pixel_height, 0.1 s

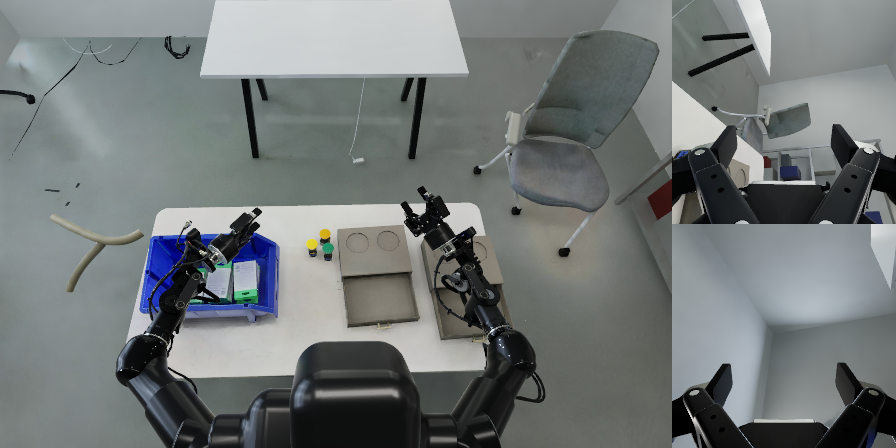R 219 901 600, -53 -25 81, -35 94 6, 88. L -212 985 575, 59 12 80, 22 -98 -2, 82. Camera 1275, 1 87 49, 100 -1 0

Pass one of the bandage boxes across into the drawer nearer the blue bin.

L256226267493503515499
